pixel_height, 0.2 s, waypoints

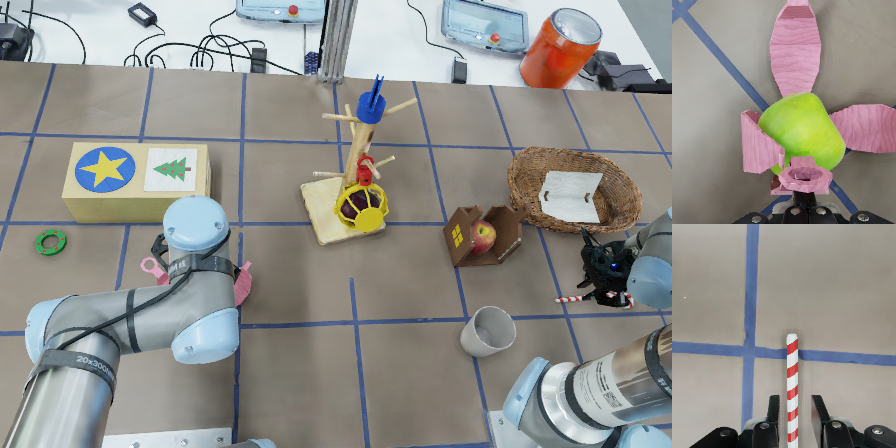R 686 904 406, 0 100 0, -14 0 99, 25. L -102 836 299, 0 100 0, 56 0 83, 1. Camera 954, 12 86 50, 99 -14 0

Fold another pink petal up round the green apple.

R586291051500500500501 L217308118500500500499
